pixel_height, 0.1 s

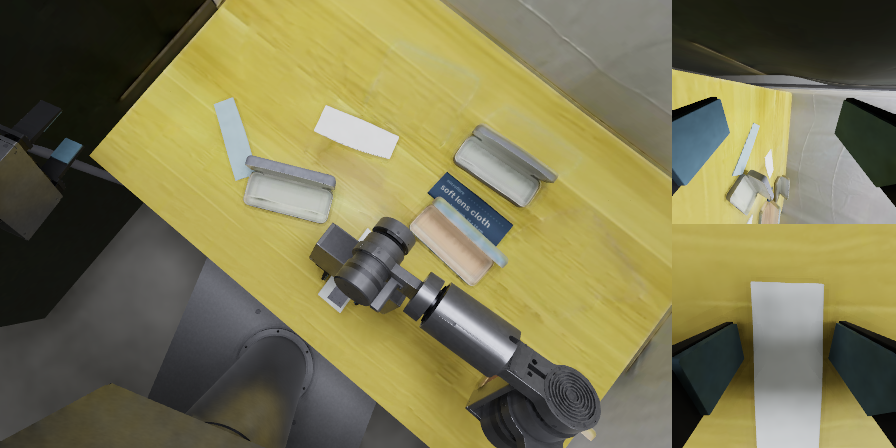R 16 794 -41, -19 95 -25, -80 0 60, 64. L -408 638 190, 37 36 86, 18 -93 32, 82. Camera 812, 0 100 8, 100 0 0

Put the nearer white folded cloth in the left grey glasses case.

R345284016501500500499 L059131173500500500500
